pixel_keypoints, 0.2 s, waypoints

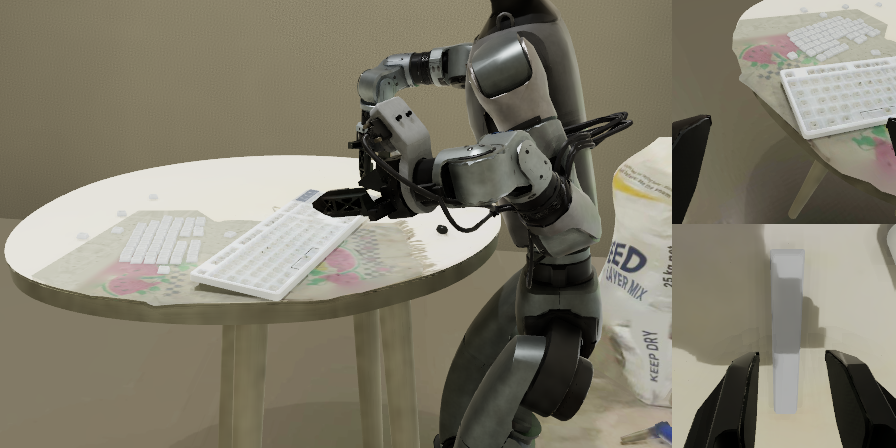R 68 -76 1549, -1 95 31, -78 19 -60, 30. L 11 -34 945, -76 7 64, 60 -30 74, 82. Camera 423, 0 -95 -30

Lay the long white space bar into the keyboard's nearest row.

R539354504546448503528453506 L600437500
